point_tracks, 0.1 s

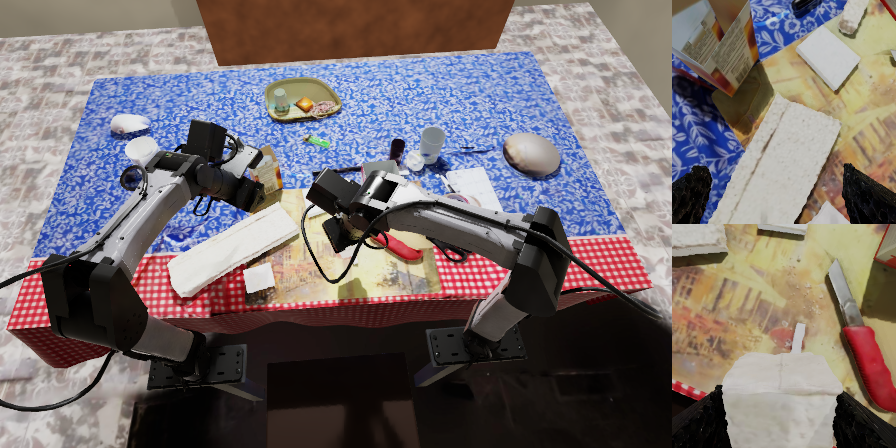R 24 20 807, -12 19 97, 89 -42 19, 58. L -200 -73 850, 29 7 96, 87 41 -29, 77. Camera 871, -2 -49 -87
0: (356.7, 222.3, 0.690)
1: (331.3, 240.8, 0.800)
2: (362.8, 225.5, 0.814)
10: (217.6, 183.0, 0.735)
11: (265.8, 200.4, 0.836)
12: (232.0, 184.3, 0.864)

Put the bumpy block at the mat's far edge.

0: (341.9, 221.5, 0.692)
1: (318.4, 236.3, 0.802)
2: (346.1, 224.3, 0.816)
10: (198.0, 187.4, 0.702)
11: (250.3, 201.9, 0.807)
12: (210.5, 186.3, 0.830)
